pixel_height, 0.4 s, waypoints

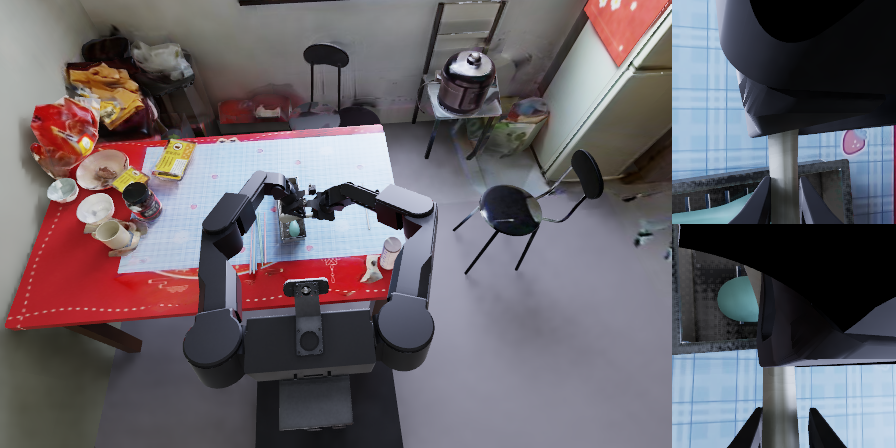R -93 1163 717, -52 84 14, -8 -21 97, 22. L -135 1159 713, 44 88 -16, 7 -21 -97, 14. Camera 1259, -1 87 50, 100 1 0

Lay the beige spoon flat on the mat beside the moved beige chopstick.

R314214096500500500487 L303214101500499500495
